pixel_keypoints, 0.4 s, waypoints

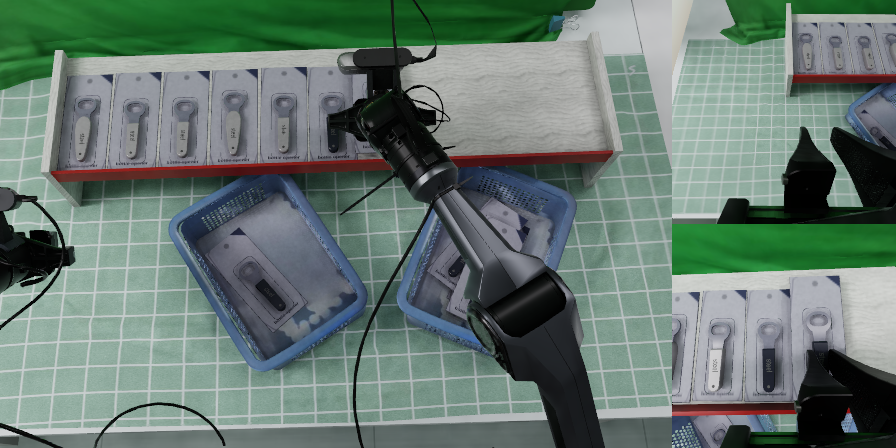R 61 -153 1003, -1 -15 99, 100 -4 0, 20. L -381 21 875, 0 -23 97, 100 -2 0, 33. Camera 1024, 0 -35 -94

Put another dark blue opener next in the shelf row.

R552352504534354504557353504 L157566500225525500179526500
